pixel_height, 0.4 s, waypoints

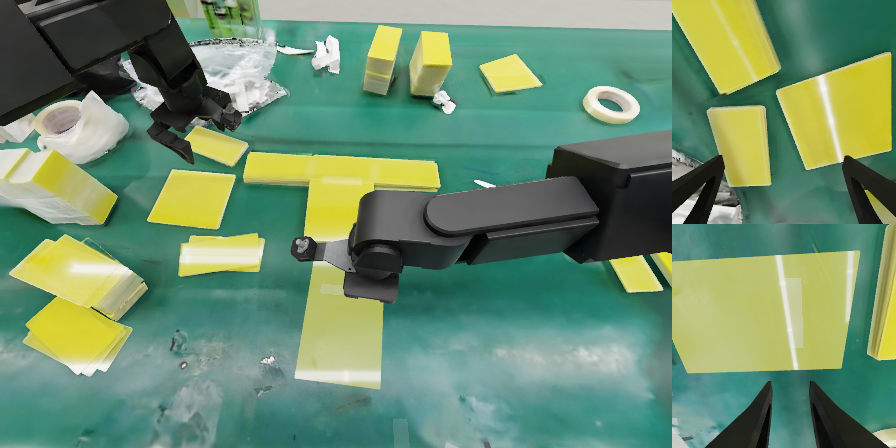R 56 443 150, 0 100 0, 15 0 99, 28. L -243 426 421, 0 100 0, -42 0 -91, 94. Base. Camera 525, 2 87 49, 100 -2 0

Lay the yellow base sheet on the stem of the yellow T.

R366282082500500500499 L205142099500500500499 B519499501
